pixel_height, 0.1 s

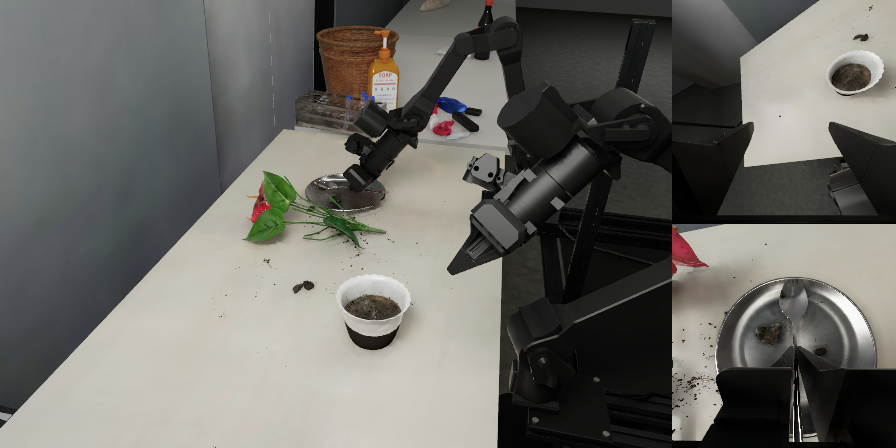R 43 634 1248, -54 81 23, 45 5 89, 3. L 160 401 578, -66 75 -8, 40 44 80, 86. Camera 669, 0 51 86, 100 0 0

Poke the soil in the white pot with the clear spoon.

R354188030503500501497 L465263268
